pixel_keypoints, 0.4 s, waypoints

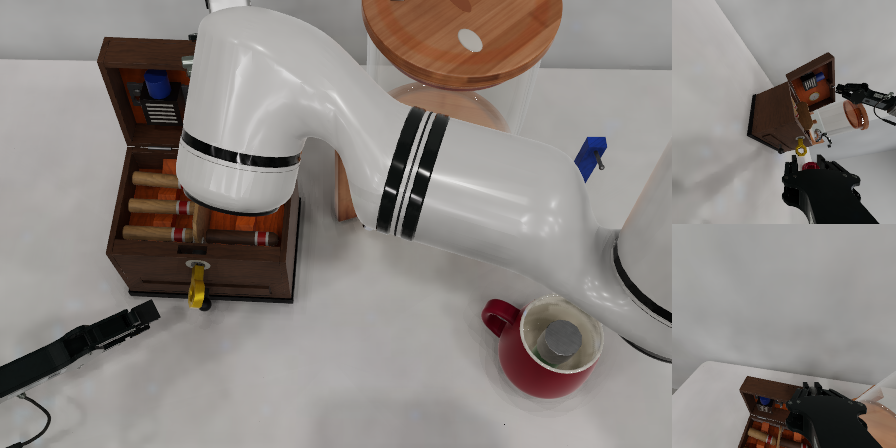R -76 -164 658, -10 -35 93, 99 -12 6, 14. L -182 89 693, 78 -37 50, 40 -31 -86, 40. Camera 768, 0 -44 -90

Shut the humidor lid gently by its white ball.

R409281470399260479422256478 L172737500308635503297654497
